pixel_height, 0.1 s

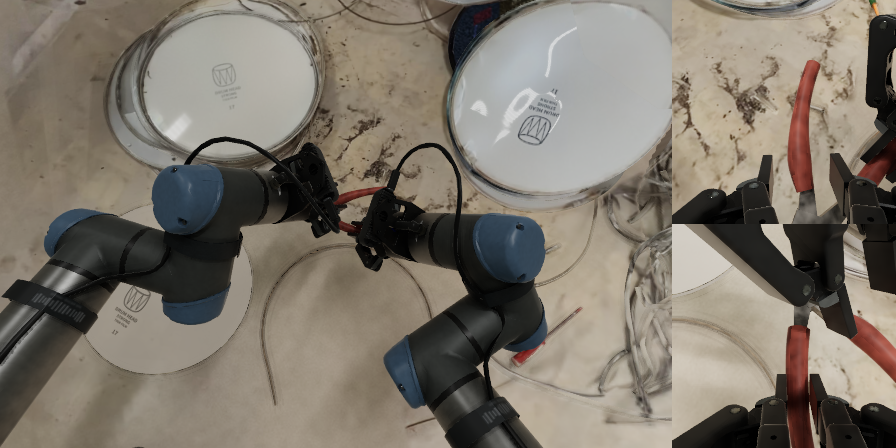R 33 614 91, -54 82 19, 34 0 94, 17. L -8 588 150, 53 82 21, 38 0 -93, 40. Camera 794, -1 99 17, 100 1 0

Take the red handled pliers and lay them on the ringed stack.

R357230179500500500483 L345198175501501500499
